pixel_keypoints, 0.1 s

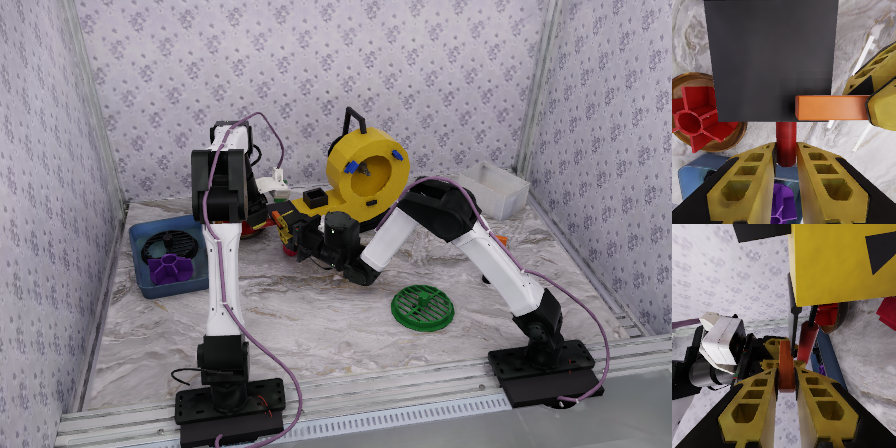R -126 -3 1394, -74 -42 52, -9 84 54, 14. L -190 -2 1421, 16 76 63, 46 51 -73, 18. Camera 941, 0 -81 -58

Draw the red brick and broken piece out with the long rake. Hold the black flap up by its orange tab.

R485530501446491503446502498 L401453511416517513413511504
